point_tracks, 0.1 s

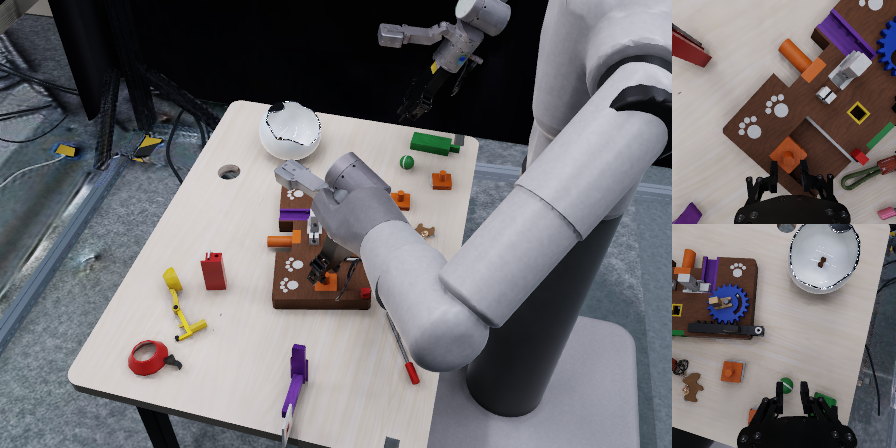R 141 -224 1378, -50 62 61, -6 -72 69, 21. L -14 80 1188, -18 53 83, 71 -51 49, 28. Camera 984, 0 -69 -72
0: (440.6, 68.6, 1.305)
1: (407.0, 119.7, 1.364)
2: (404.4, 107.3, 1.392)
10: (341.1, 234.4, 1.089)
11: (337.7, 262.7, 1.199)
12: (318.2, 277.6, 1.176)

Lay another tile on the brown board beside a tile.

0: (443.7, 83.9, 1.292)
1: (409.3, 135.2, 1.350)
2: (407.1, 120.4, 1.383)
10: (343.3, 234.4, 1.061)
11: (338.1, 262.7, 1.172)
12: (318.5, 278.1, 1.148)
